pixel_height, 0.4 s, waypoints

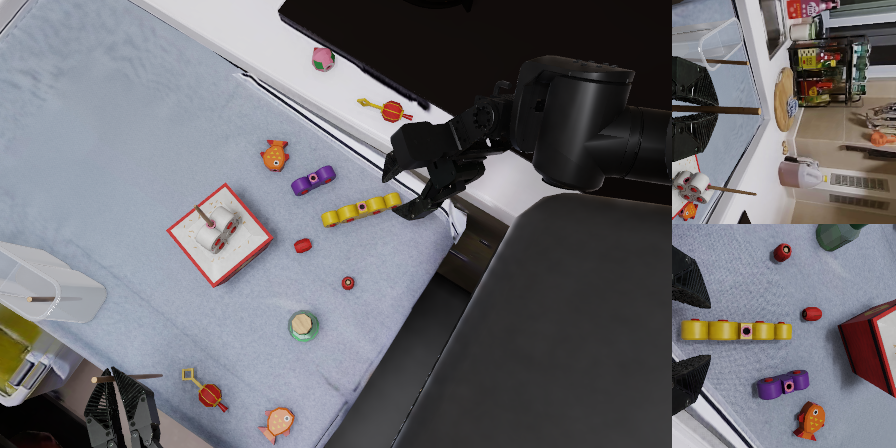R 86 866 246, -48 87 -14, -30 -1 95, 44. L -244 667 -20, -36 18 92, 93 1 37, 5. Camera 926, 0 97 22, 100 0 0

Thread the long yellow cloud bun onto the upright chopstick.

R378206019499502499499 L113378259500500500495
